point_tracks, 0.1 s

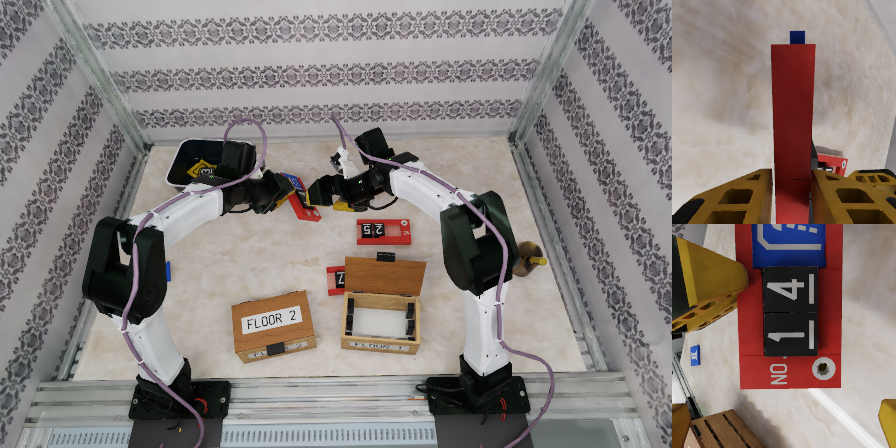R -28 -47 944, -76 30 57, 62 8 78, 90. L -118 -74 975, 55 -2 83, 65 -61 -45, 16. Camera 893, -3 -56 -83
0: (365.5, 185.9, 0.876)
1: (308.4, 201.2, 0.901)
2: (338.6, 206.6, 0.988)
10: (251.0, 191.5, 0.876)
11: (291.6, 188.7, 0.967)
12: (282.8, 198.4, 0.984)

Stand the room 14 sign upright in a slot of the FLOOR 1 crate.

0: (365.5, 187.2, 0.880)
1: (308.9, 201.9, 0.909)
2: (339.9, 207.8, 0.993)
10: (250.7, 191.2, 0.877)
11: (289.6, 190.5, 0.972)
12: (284.6, 195.8, 0.981)
